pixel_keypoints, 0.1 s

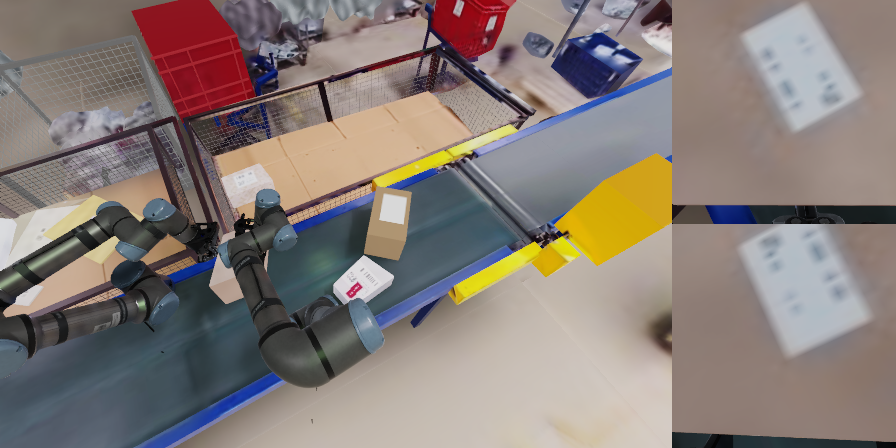R -283 125 1160, -24 66 71, -5 -74 67, 88. L -442 117 1149, 27 52 81, -3 85 -53, 0. Camera 1628, 0 -53 -85

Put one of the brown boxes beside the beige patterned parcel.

R428497517421543518428511517 L366491531384520526387514526
